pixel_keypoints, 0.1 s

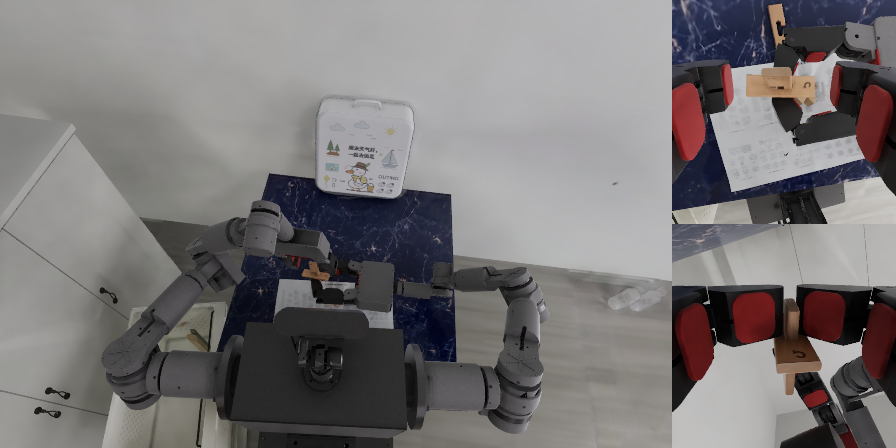R -93 183 1312, -99 -10 11, -15 65 -74, 1. L -71 134 1244, 19 37 91, 95 16 -26, 106. Camera 1333, 1 -54 -84

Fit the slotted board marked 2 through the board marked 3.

R508587497474579495472583500 L467544502495566502459555502
